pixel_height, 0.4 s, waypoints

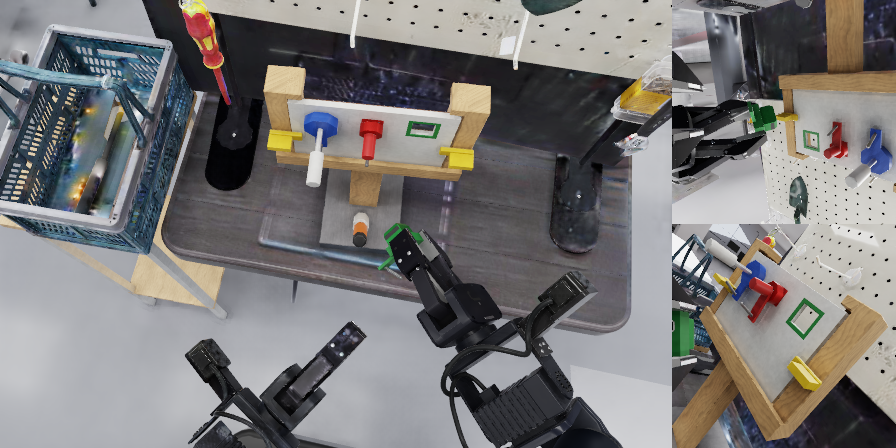R 89 622 192, -48 13 87, 60 77 22, 33. L 18 672 92, 70 -22 68, -12 -97 -19, 28. Camera 857, 0 94 33, 100 0 0

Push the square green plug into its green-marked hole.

R415207269515525458488 L351337184500500500501
